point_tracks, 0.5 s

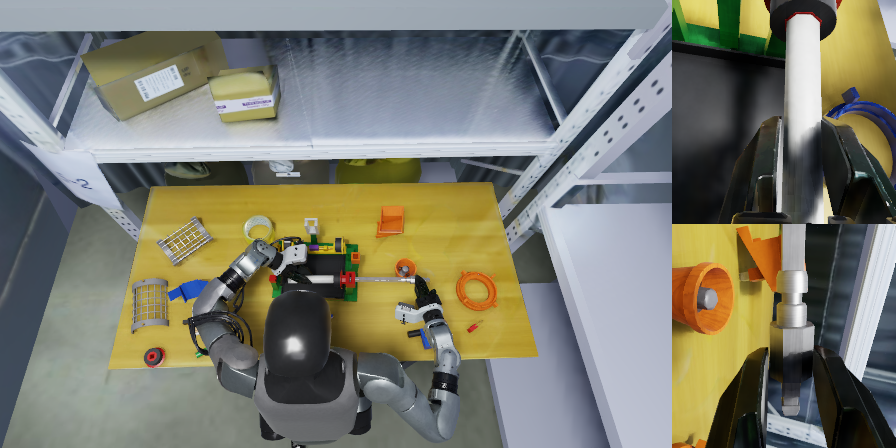R 226 157 1032, -18 -70 69, -7 -69 -72, 22. L -76 154 1060, 75 48 45, -6 73 -68, 21. Camera 1116, 2 -46 -89
0: (433.8, 319.1, 0.950)
1: (417.4, 285.2, 1.047)
2: (418.7, 276.4, 1.017)
10: (273.9, 259.9, 1.006)
11: (308.2, 284.4, 1.046)
12: (309.7, 272.3, 1.074)

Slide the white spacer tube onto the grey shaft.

0: (419.7, 319.2, 0.953)
1: (404.8, 283.2, 1.043)
2: (405.2, 279.0, 1.029)
10: (274.0, 259.8, 1.006)
11: (308.3, 283.9, 1.047)
12: (309.7, 272.8, 1.073)
